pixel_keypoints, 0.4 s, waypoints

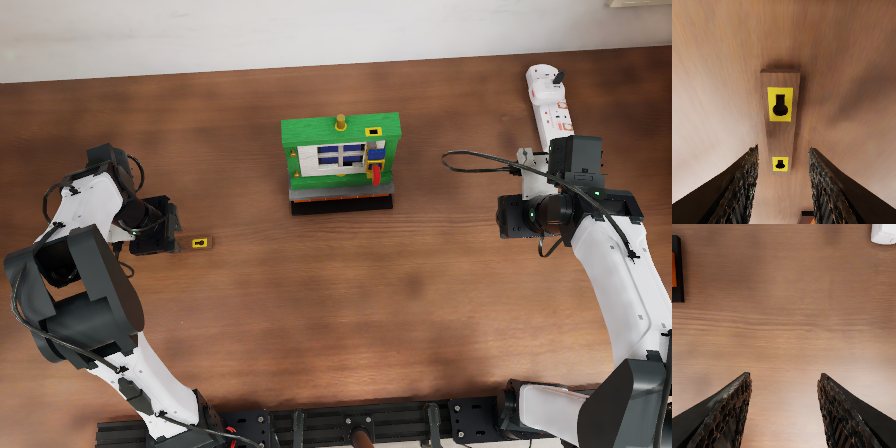R 307 -13 825, -3 1 100, 100 -7 3, 53. L -309 29 931, 20 33 92, -8 -93 35, 39. Camera 909, -1 -36 -93

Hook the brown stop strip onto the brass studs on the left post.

R712486500656491500701487500 L308497517345505515343552513
